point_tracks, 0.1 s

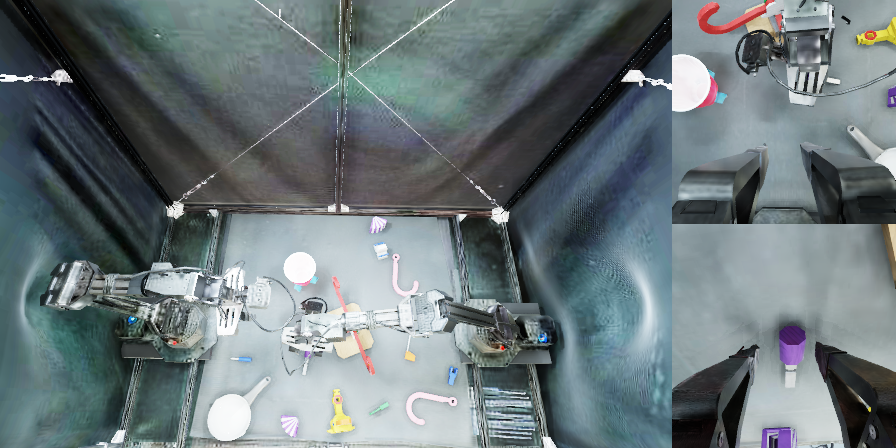R -90 393 1159, -7 57 82, 98 18 -5, 41. L -205 213 938, 38 41 83, -1 90 -44, 23. Camera 1240, 1 -44 -90
0: (306.7, 340.0, 1.061)
1: (296.9, 350.4, 1.161)
2: (316.5, 354.4, 1.158)
10: (222.9, 298.2, 0.838)
11: (252.3, 318.8, 0.928)
12: (254.1, 301.5, 0.947)

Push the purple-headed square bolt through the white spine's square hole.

0: (307.7, 341.1, 1.072)
1: (298.3, 351.3, 1.172)
2: (318.0, 355.2, 1.168)
10: (222.9, 298.1, 0.838)
11: (252.3, 318.7, 0.928)
12: (254.1, 301.4, 0.947)
